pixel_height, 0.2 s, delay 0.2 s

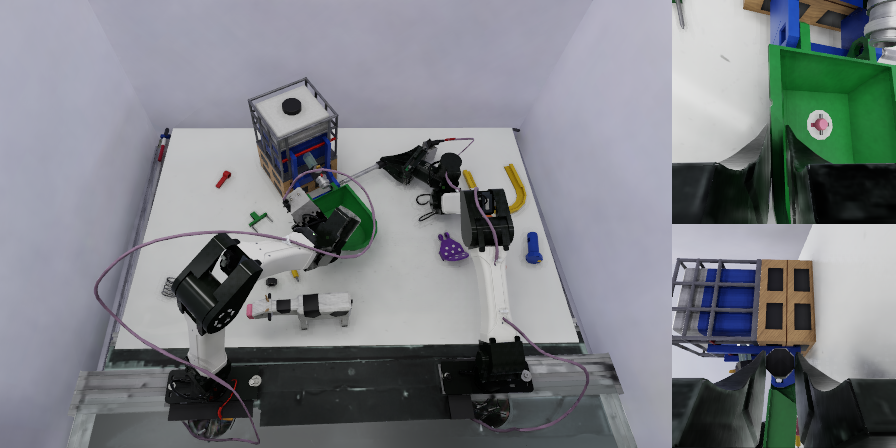R 166 923 774, -81 0 59, 1 100 1, 22. L -30 907 543, -26 53 81, 79 -36 49, 10. Camera 981, 2 86 52, 100 -2 0

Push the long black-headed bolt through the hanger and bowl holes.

R384163058500499501478 L317225075500500500490
